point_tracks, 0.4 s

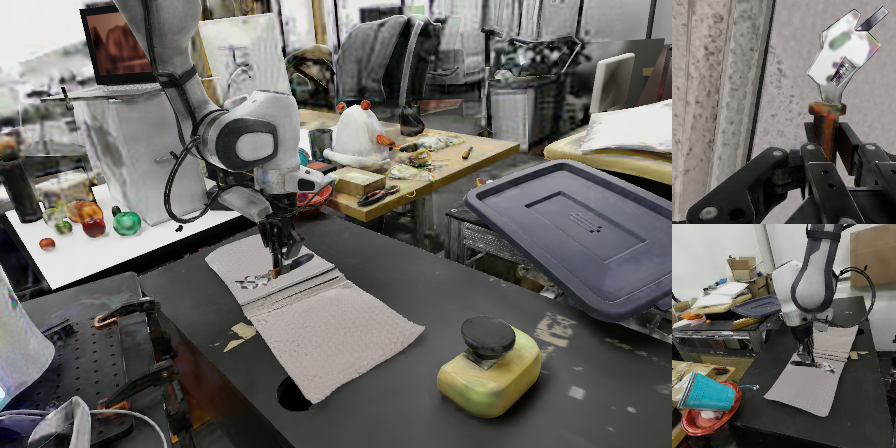R -113 86 886, -1 92 38, -66 -30 69, 21. Camera 477, -9 -90 -43
0: (278.9, 211.4, 0.840)
1: (286.7, 269.3, 0.872)
2: (275.6, 262.2, 0.900)

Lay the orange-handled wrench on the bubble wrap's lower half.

0: (279.3, 212.2, 0.840)
1: (287.1, 270.0, 0.872)
2: (276.2, 263.0, 0.900)
